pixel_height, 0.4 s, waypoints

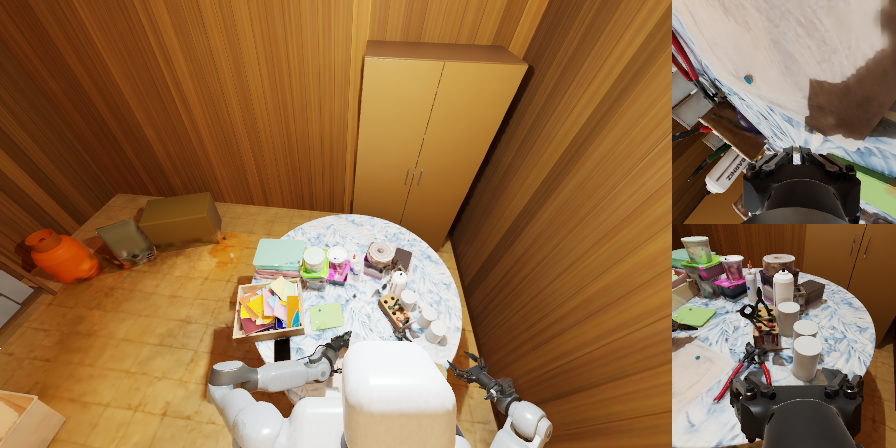R 511 1135 342, -28 59 76, 93 -3 37, 89. L 87 1297 503, 53 50 69, -81 55 22, 12. Camera 1334, 1 72 69, 100 -1 0

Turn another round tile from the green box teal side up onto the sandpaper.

L354340032509516511495
